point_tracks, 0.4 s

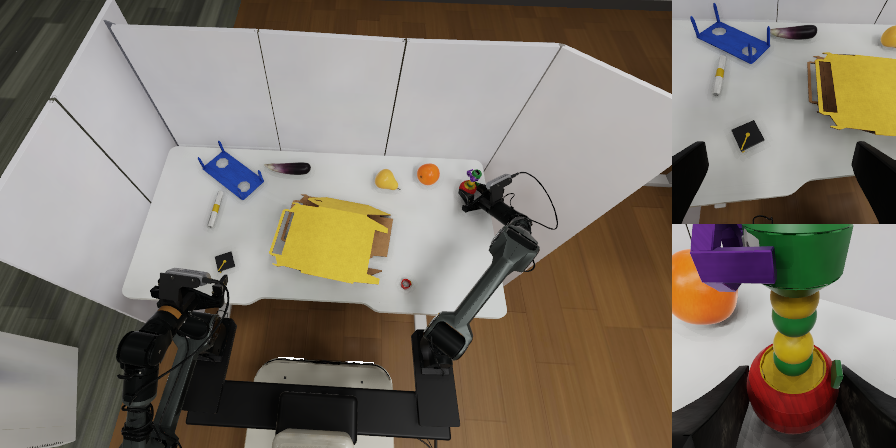R 470 -124 1231, -44 -56 70, 88 -41 22, 58. L -317 127 830, 16 -45 88, 99 12 -12, 100. Camera 1067, 1 -46 -89
0: (494.6, 206.8, 1.147)
1: (460.0, 193.2, 1.222)
2: (477.6, 184.7, 1.240)
10: (174.6, 311.2, 0.725)
11: (227.0, 280.9, 0.823)
12: (179.8, 274.0, 0.837)

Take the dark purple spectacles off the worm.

0: (475.3, 198.6, 1.092)
1: (439.4, 187.1, 1.165)
2: (454.1, 177.5, 1.182)
10: (208.2, 262.8, 0.795)
11: (254.4, 247.1, 0.892)
12: (219.3, 232.0, 0.906)
